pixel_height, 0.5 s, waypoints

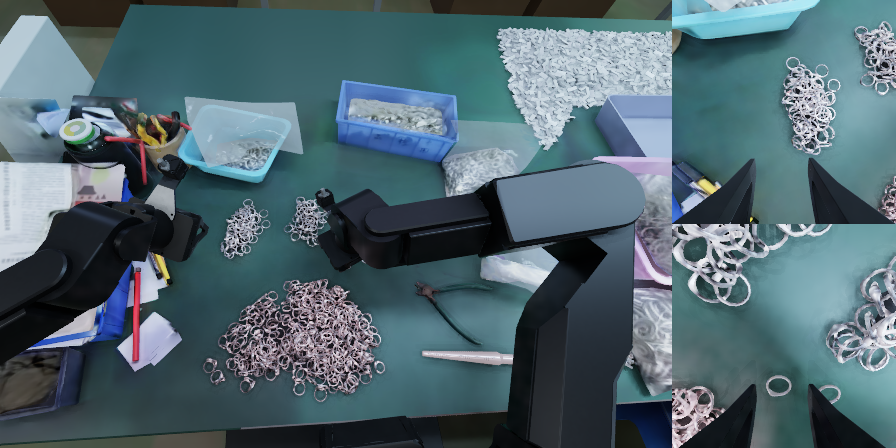R 53 559 223, 0 100 1, 85 0 52, 37. L -215 477 240, 18 85 49, 94 0 -34, 37. Base. Camera 583, 5 88 47, 100 -6 0

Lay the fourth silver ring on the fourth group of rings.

R347262019500499500501 L193227105500500500501 B500500500
